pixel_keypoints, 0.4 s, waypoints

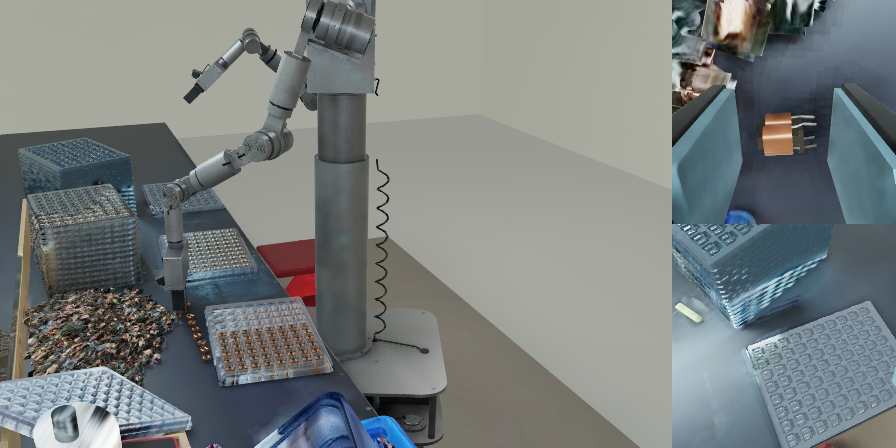R -479 -429 2580, -72 63 29, 5 -37 93, 82. L -393 196 1949, 0 94 34, -9 -34 94, 31. Base. Camera 885, 0 -94 -34

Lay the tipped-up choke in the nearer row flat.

R381272500354314500361304500 L342556502346615500344626504 B500500500
